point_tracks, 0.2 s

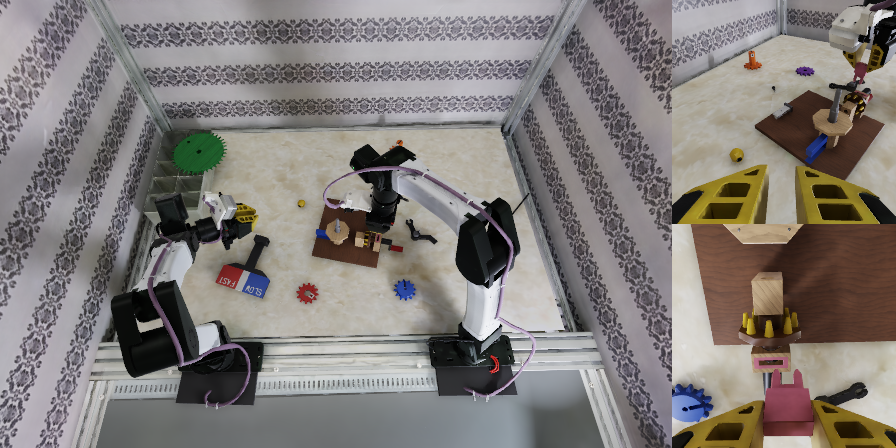R 111 -3 960, -2 48 88, 23 -85 47, 21. L -203 -20 904, 85 -31 41, 49 75 -44, 12. Camera 957, -1 -50 -87
0: (384.7, 198.1, 0.855)
1: (377.2, 229.8, 0.951)
2: (380.0, 216.4, 0.970)
10: (203.5, 231.6, 0.854)
11: (255.4, 220.6, 0.897)
12: (250.3, 211.0, 0.911)

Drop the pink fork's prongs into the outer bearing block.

0: (383.2, 204.3, 0.868)
1: (379.4, 235.4, 0.962)
2: (381.2, 225.8, 0.977)
10: (203.5, 231.6, 0.854)
11: (255.4, 220.5, 0.897)
12: (250.3, 211.0, 0.911)
